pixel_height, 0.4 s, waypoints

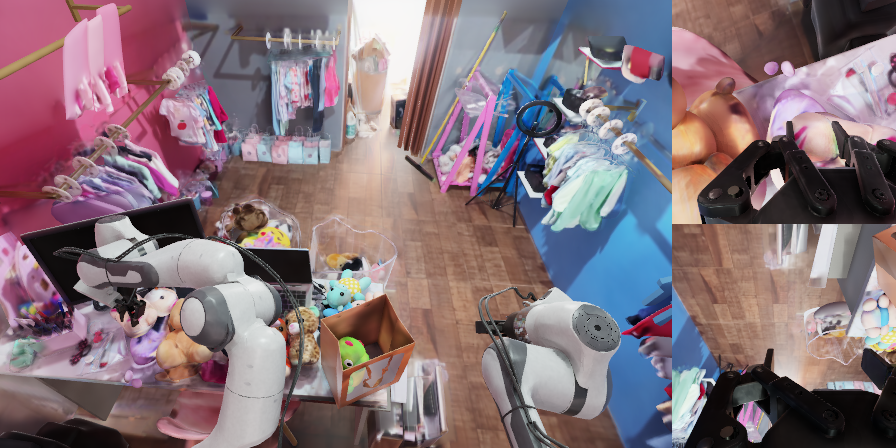R 421 770 406, 5 89 46, -100 2 8, 88. L -613 969 527, -9 93 -35, -92 6 40, 42. Camera 1163, 2 71 70, 100 -2 0

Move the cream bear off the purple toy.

L113334210529501489460
